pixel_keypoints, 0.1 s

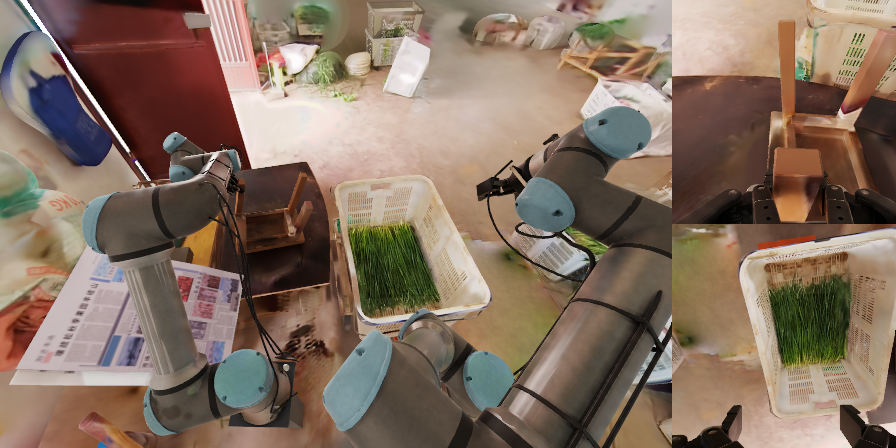R 407 -68 687, 2 20 98, -100 0 2, 88. L -412 -157 1171, 46 39 80, 36 74 -57, 39. Camera 1582, -1 -64 -77

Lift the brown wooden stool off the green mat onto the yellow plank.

L380431509403455517403450498
